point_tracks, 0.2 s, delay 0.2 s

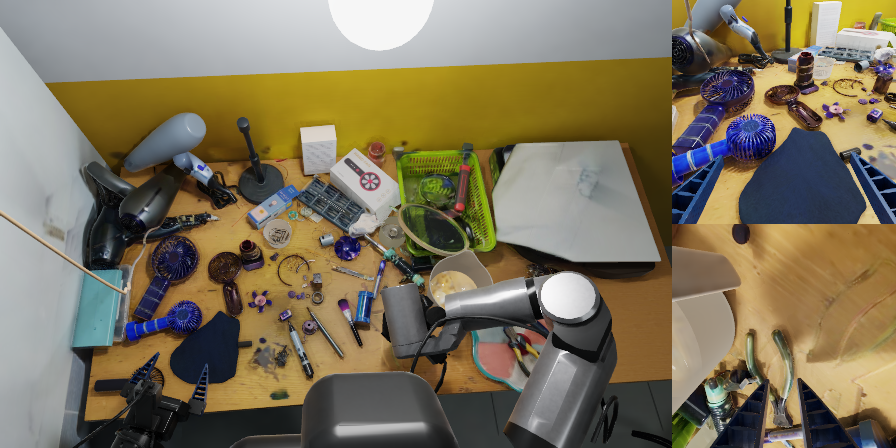R 158 209 1087, 16 15 98, -73 69 1, 23. L -319 289 973, 21 -72 66, 97 21 -9, 101. Camera 1111, 1 -43 -90
0: (404.1, 317.3, 0.970)
1: (411.8, 308.9, 1.087)
2: (398.3, 321.7, 1.087)
10: (153.1, 423.1, 0.894)
11: (208.4, 371.6, 0.968)
12: (152.6, 357.9, 0.978)

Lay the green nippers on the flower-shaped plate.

0: (401.2, 316.6, 0.978)
1: (409.8, 307.1, 1.094)
2: (396.8, 319.8, 1.095)
